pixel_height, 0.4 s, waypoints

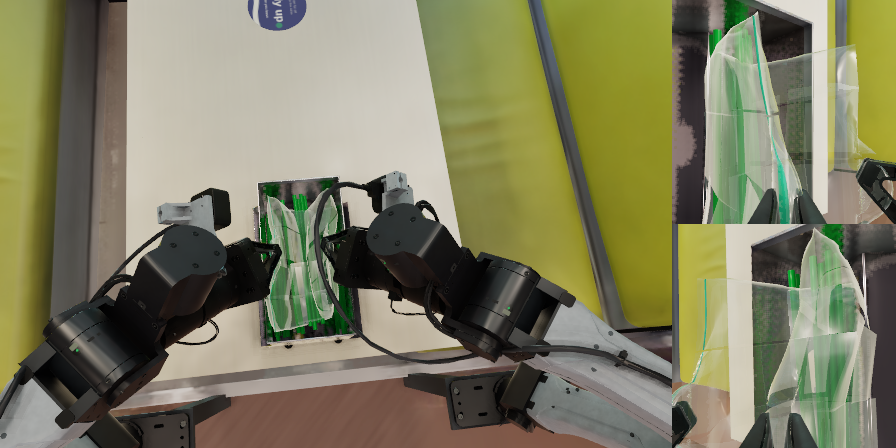R 23 589 145, -62 68 40, 76 65 6, 8. L -56 585 131, 53 67 52, 74 -66 10, 8. Camera 826, 5 96 28, 100 -5 0

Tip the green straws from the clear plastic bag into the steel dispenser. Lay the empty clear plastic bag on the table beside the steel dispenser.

R330248213502500504492 L273255223502502498492
